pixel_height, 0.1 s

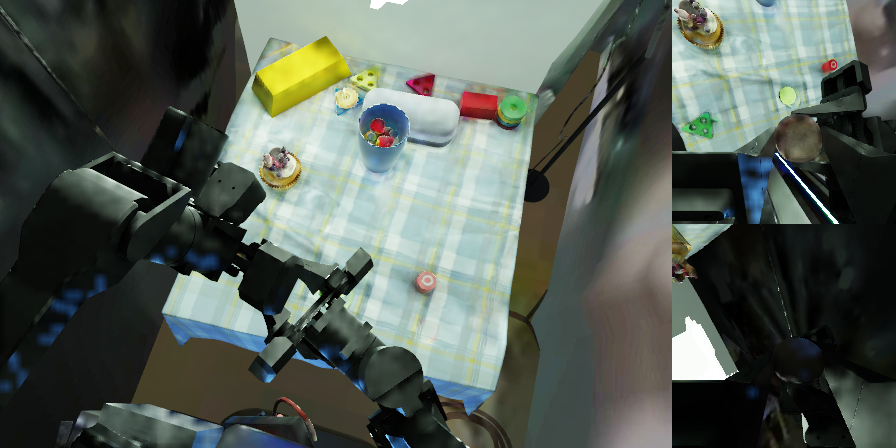R -79 575 154, -74 -13 66, -62 -27 -74, 39. L -89 565 161, 43 90 8, 79 -33 -52, 38. Camera 753, 0 94 34, 100 0 0

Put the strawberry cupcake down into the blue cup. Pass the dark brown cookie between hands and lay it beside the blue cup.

R268270178500499500490 L259262188500500500524
